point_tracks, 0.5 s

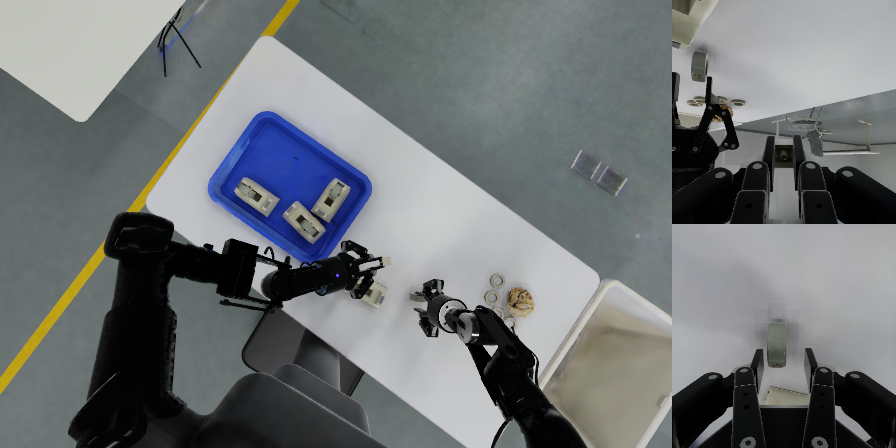R 219 203 948, -21 2 98, -13 99 -5, 40. L 97 92 852, 81 -13 58, -19 -98 4, 17. Camera 1003, 0 -3 -100
0: (442.7, 311.5, 0.831)
1: (421.2, 290.1, 0.949)
2: (418.5, 313.2, 0.947)
10: (336.0, 273.7, 0.783)
11: (375.7, 255.3, 0.853)
12: (378.7, 270.7, 0.851)

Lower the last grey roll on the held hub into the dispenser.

0: (442.7, 309.5, 0.831)
1: (420.4, 295.5, 0.949)
2: (419.5, 303.1, 0.948)
10: (336.0, 273.8, 0.783)
11: (375.9, 256.5, 0.853)
12: (378.5, 269.6, 0.851)
